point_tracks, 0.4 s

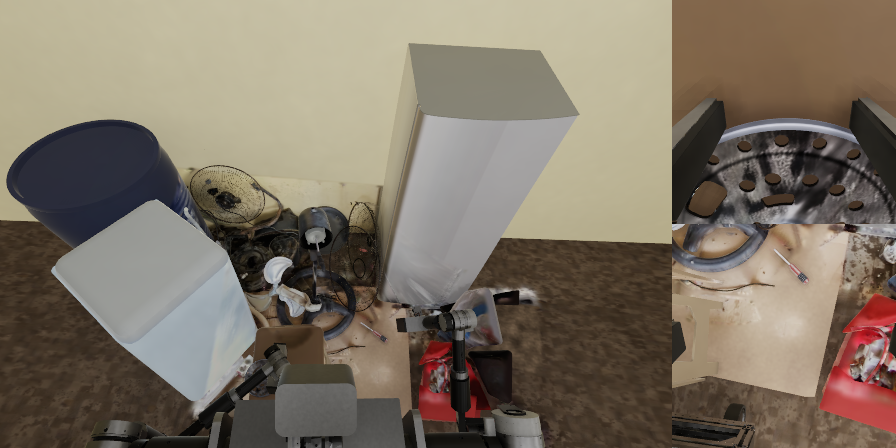R 266 353 1238, -12 28 95, 99 -5 14, 82. L -210 588 1334, -2 63 78, -6 78 -63, 52. Camera 1856, 2 -63 -77
0: (423.2, 323.1, 1.124)
1: (397.3, 324.9, 1.231)
2: (424.9, 322.3, 1.245)
10: (277.6, 368.4, 1.241)
11: (279.4, 388.0, 1.312)
12: (282.3, 368.3, 1.357)

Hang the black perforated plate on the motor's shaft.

0: (418.3, 322.8, 1.125)
1: (392.1, 322.5, 1.233)
2: (419.5, 319.4, 1.249)
10: (271.5, 367.9, 1.242)
11: (273.6, 387.5, 1.313)
12: (276.6, 368.1, 1.357)
